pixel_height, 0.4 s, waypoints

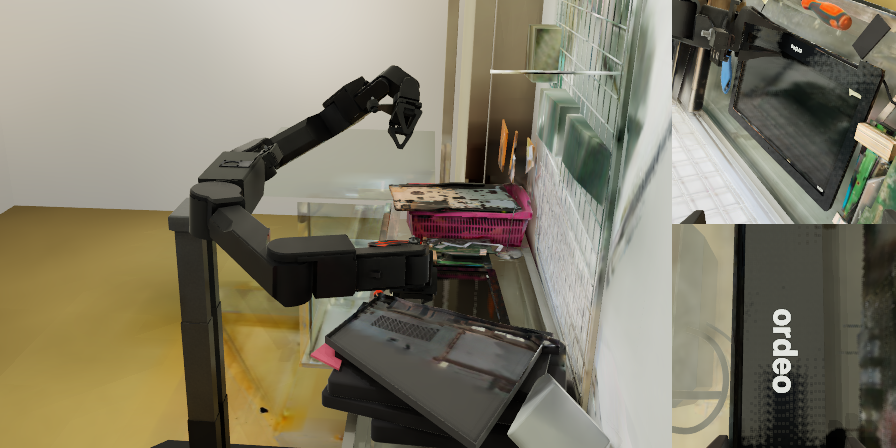R 173 736 1518, 6 83 56, 100 0 -10, 39. L 178 456 1910, -10 59 -80, -21 78 59, 60. Base. Camera 759, 0 34 94, 100 0 0

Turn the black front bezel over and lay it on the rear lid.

R412299025501500501503 L404138303500500500501 B500500500
